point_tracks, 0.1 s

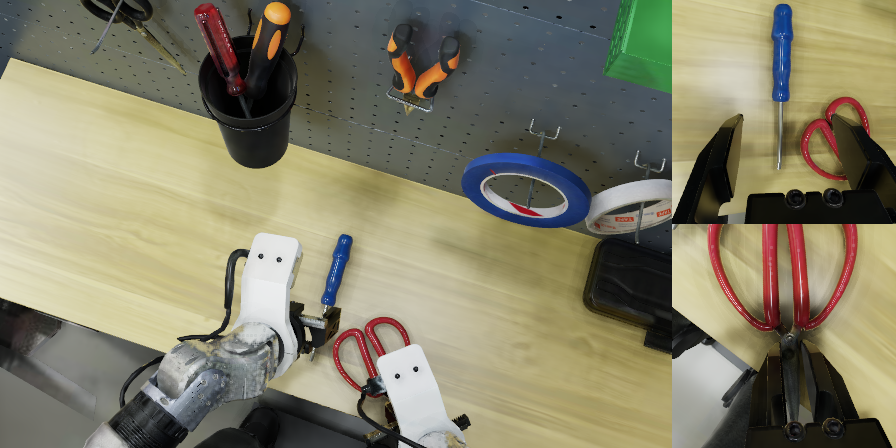R 72 213 928, -23 -19 95, 91 -38 14, 12. L -28 94 899, 35 -20 91, 93 18 -32, 61. Camera 964, 0 -25 -97
0: (433.5, 456.2, 0.813)
1: (385.3, 413.1, 0.925)
2: (410.2, 401.7, 0.930)
10: (264.1, 342.9, 0.789)
11: (344.2, 314.9, 0.886)
12: (278.2, 299.8, 0.912)

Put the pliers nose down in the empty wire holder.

0: (438.6, 453.7, 0.812)
1: (396.7, 407.0, 0.926)
2: (412.4, 399.9, 0.928)
10: (261.4, 345.3, 0.791)
11: (341.4, 318.4, 0.888)
12: (275.5, 304.2, 0.915)
